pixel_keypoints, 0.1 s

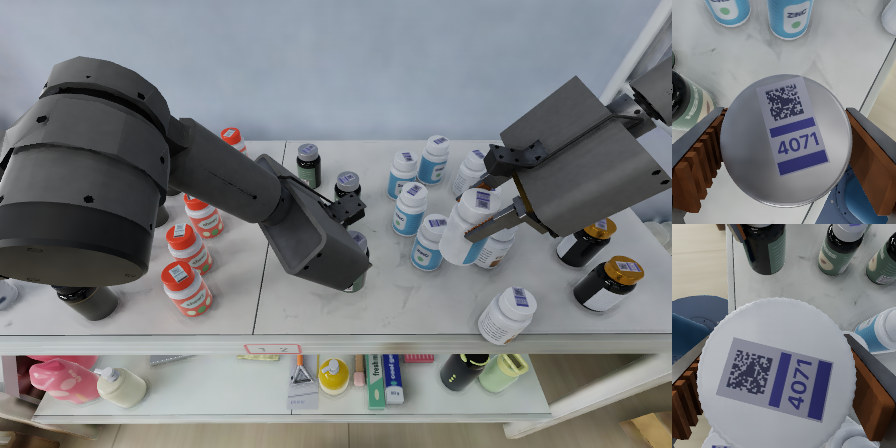R 160 -11 373, -57 51 65, 9 -75 66, 50. L 19 33 412, 50 33 80, 51 64 -58, 48. Base. Head 0 49. Camera 453, 0 -66 -75

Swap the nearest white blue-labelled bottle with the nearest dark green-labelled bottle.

R744385498640516510631462488 L460490497529561506505516490 B500500500
